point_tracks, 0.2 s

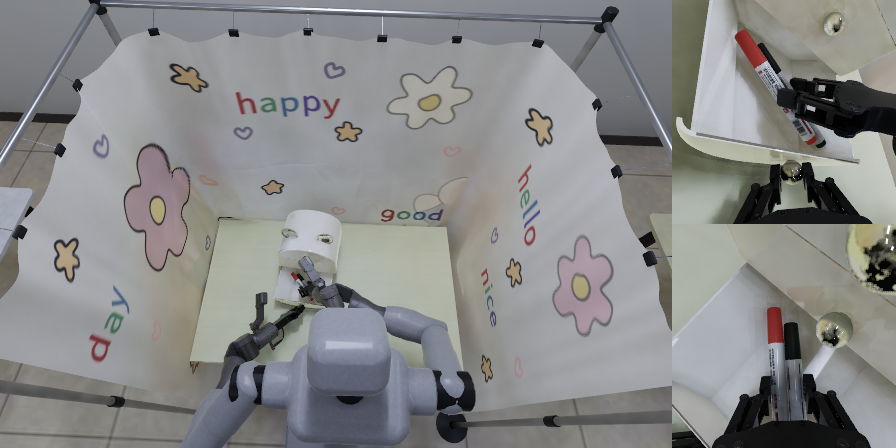R -118 239 1433, -42 -2 91, 81 -46 36, 30. L -136 318 1400, 62 -36 70, 64 -28 -71, 21. Camera 1427, 1 -49 -87
0: (316.9, 291.7, 1.324)
1: (299.9, 289.3, 1.424)
2: (310.8, 282.6, 1.442)
10: (276.8, 325.7, 1.316)
11: (303.1, 307.4, 1.385)
12: (296.8, 308.7, 1.415)

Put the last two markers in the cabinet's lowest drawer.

0: (316.8, 291.8, 1.325)
1: (298.7, 290.1, 1.423)
2: (312.0, 281.9, 1.445)
10: (276.9, 325.7, 1.316)
11: (302.5, 307.6, 1.388)
12: (297.5, 308.6, 1.412)
